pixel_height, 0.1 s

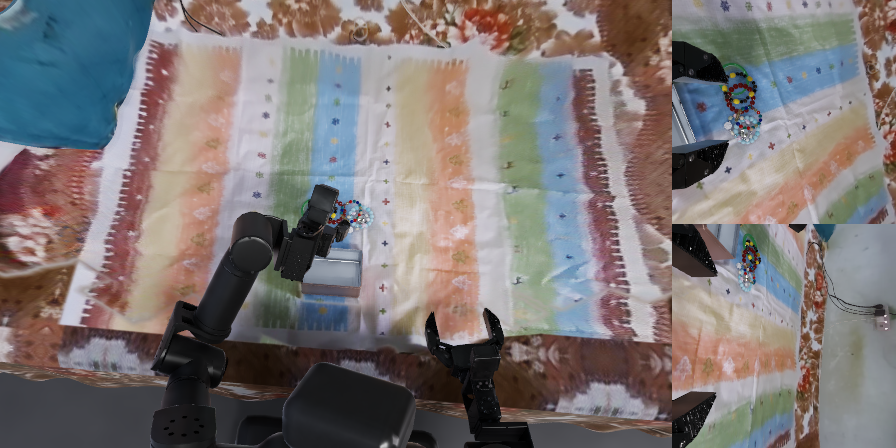R 286 1159 294, -6 30 95, 100 -3 8, 82. L 8 1147 488, 24 75 62, 92 1 -38, 29. Camera 1357, 2 92 38, 100 -2 0

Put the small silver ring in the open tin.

L337216191496503502501
